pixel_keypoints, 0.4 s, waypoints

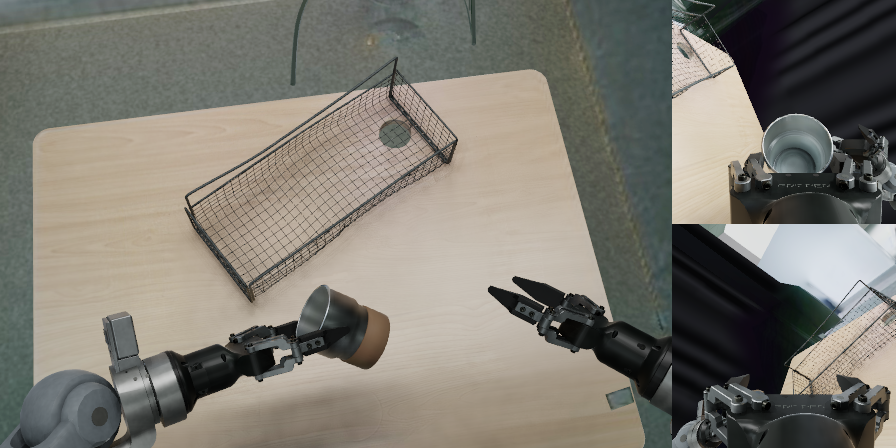R 183 64 912, -81 -45 37, 44 -4 90, 102. L -6 116 938, 90 -29 34, 36 1 -93, 73. Camera 1117, 0 -37 -93

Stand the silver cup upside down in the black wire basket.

R724704526622624498630617508 L400684508503609498491617490
